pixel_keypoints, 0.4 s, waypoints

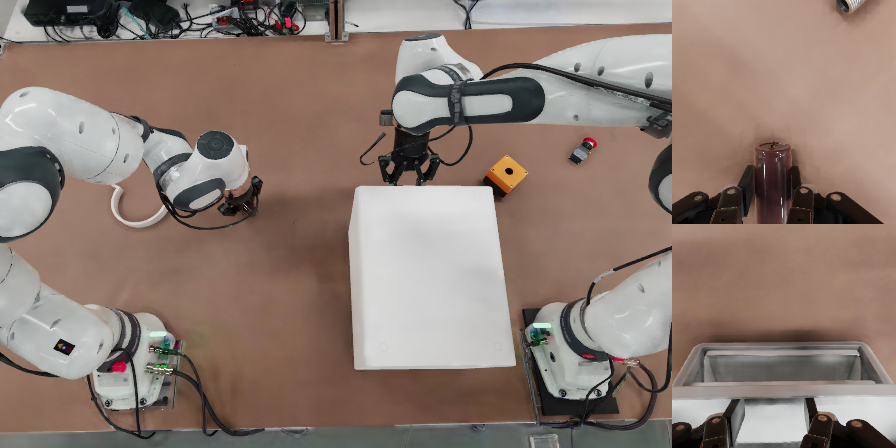R 170 -80 959, 3 75 66, 100 -4 1, 50. L -251 -50 1116, -6 29 95, 70 -67 25, 29. Camera 1038, -2 -36 -93

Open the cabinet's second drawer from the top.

R576351521556416525586414524 L404450500414470497409477503
